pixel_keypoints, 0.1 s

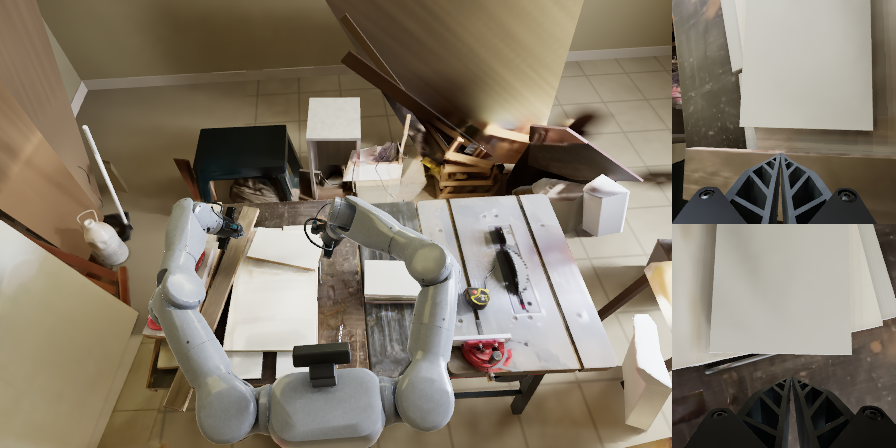R -36 79 1380, -26 42 87, 20 -86 47, 0. L -322 34 1419, 40 23 89, -17 97 -17, 0. Camera 1271, -2 -57 -82

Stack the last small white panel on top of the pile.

R498514500 L385503500407519500408511500
